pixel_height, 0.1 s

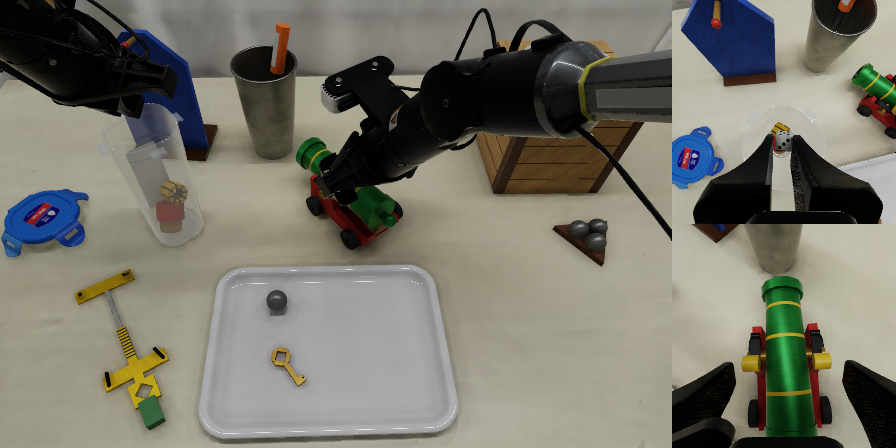R 34 398 405, -34 82 45, 80 0 60, 85. L -203 282 377, 11 87 49, 98 0 -21, 12. Camera 484, 1 78 63, 100 -2 0

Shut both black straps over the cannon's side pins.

R364165102500499499501 L124102202500500500488
